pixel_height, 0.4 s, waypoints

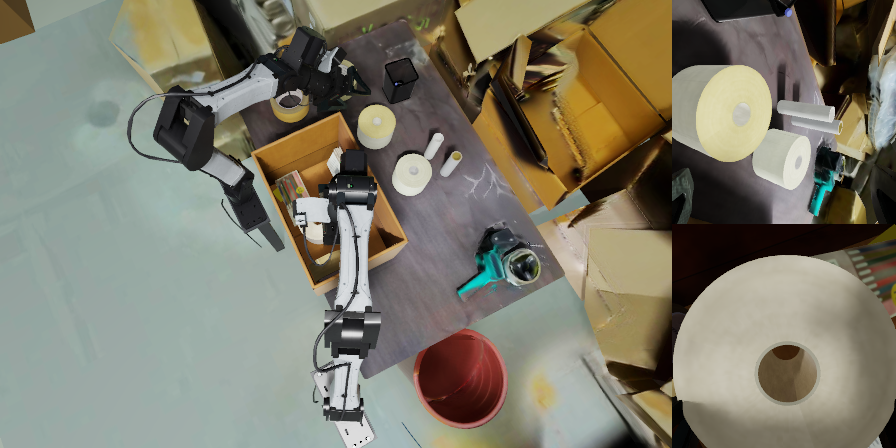R -21 903 238, -33 94 4, -9 -8 99, 93. L 45 876 549, 82 57 -1, 57 -82 -12, 98. Camera 1047, 0 97 24, 100 0 0

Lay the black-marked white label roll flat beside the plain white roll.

R326217172508500504459 L353098171500500500499
